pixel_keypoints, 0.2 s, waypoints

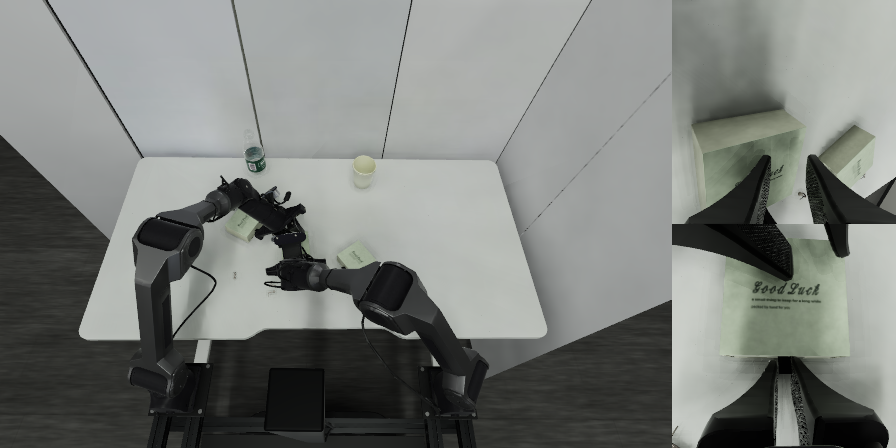R -107 110 1010, -7 1 100, 99 -15 7, 9. L -109 27 1016, 57 45 68, 81 -47 -36, 25. Camera 941, 3 -52 -85

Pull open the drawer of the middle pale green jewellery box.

R460567500457561500466558500 L431491510467516508452528510
